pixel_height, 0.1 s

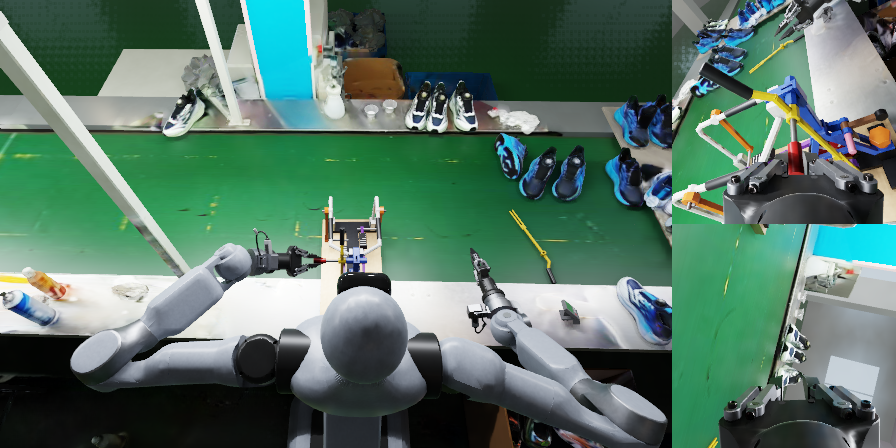R 452 1137 613, -10 22 97, -25 -95 18, 22. L -60 1062 544, 76 57 30, -1 48 -88, 16. Camera 1330, -1 84 54, 100 1 0

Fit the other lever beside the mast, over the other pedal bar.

R479253181493511507499 L320261269500500500484
